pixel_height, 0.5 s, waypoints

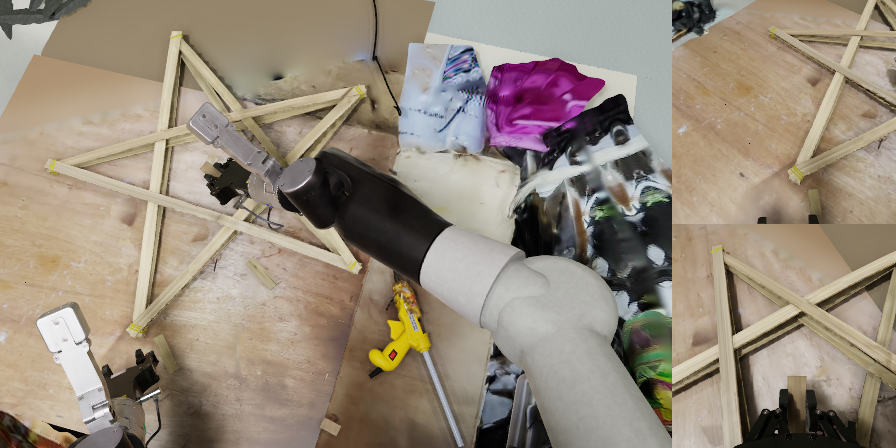R -189 934 447, -64 64 43, 56 0 83, 17. L -287 887 136, -27 79 56, 90 -1 44, 40. Camera 987, 0 93 36, 100 0 0

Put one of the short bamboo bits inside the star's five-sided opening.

R219182031499500500514 L124367100500500500500
